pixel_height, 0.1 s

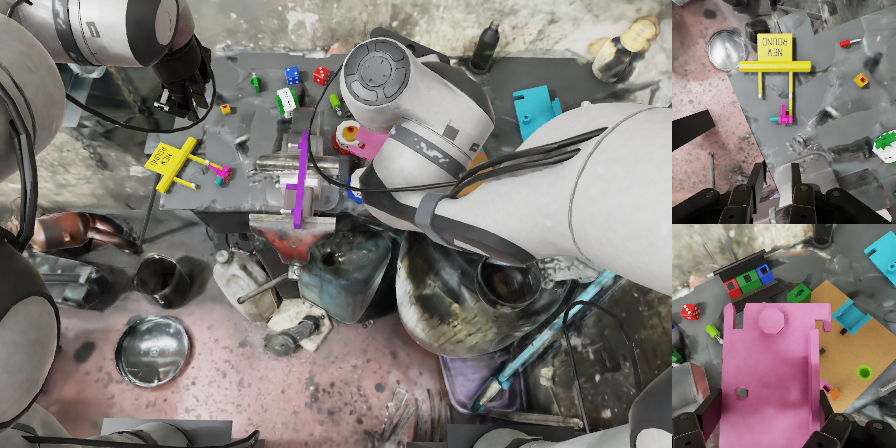R 94 686 489, 15 88 46, 89 8 -44, 77. L -236 673 501, 0 100 0, 39 0 92, 27. Camera 922, 1 92 39, 100 -1 0

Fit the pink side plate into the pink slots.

R370115259502484498460 L196109250500500500499
